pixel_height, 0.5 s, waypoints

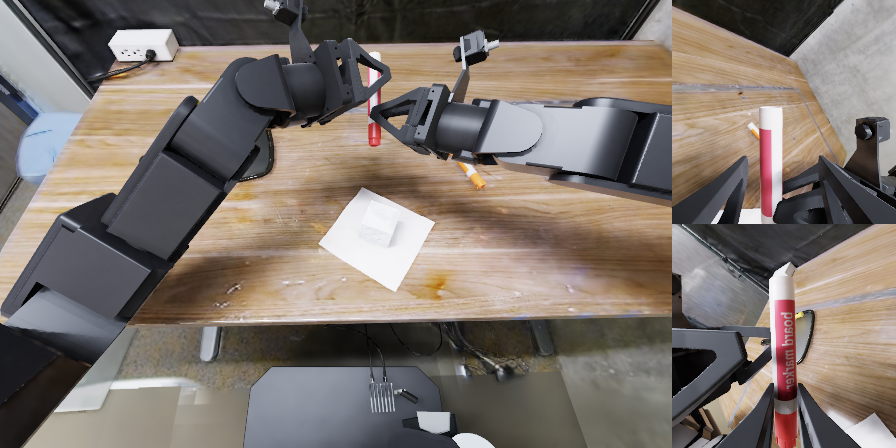R 62 278 330, -78 28 56, 56 72 41, 17. L 43 248 358, 80 27 54, 53 -73 -43, 53. Base. Camera 463, 0 87 50, 100 0 0

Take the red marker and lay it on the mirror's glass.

R381112193500499502483 L371083213500500499502 B500500500
